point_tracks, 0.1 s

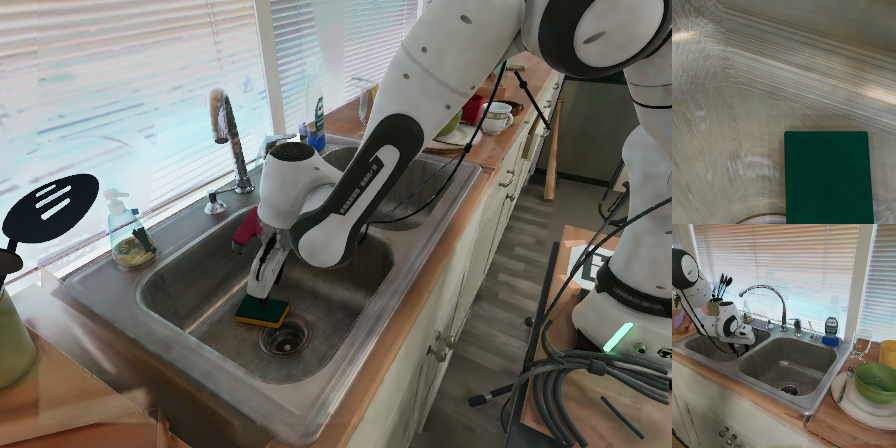R -142 141 762, -23 76 60, 20 -57 80, 67. Camera 445, -3 -82 -58
0: (276.4, 249.5, 0.689)
1: (261.6, 305.6, 0.727)
2: (275.9, 276.1, 0.796)

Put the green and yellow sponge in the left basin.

0: (276.2, 226.7, 0.658)
1: (261.1, 286.6, 0.696)
2: (276.2, 257.3, 0.765)
